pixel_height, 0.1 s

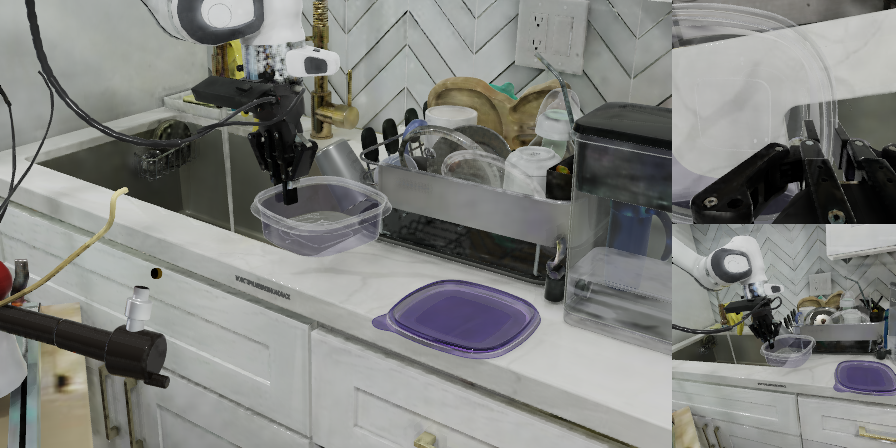R -71 469 1230, 7 100 -7, -65 9 76, 16. Camera 557, 0 39 92, 100 0 0

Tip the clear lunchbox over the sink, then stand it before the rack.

R289194090500499501485
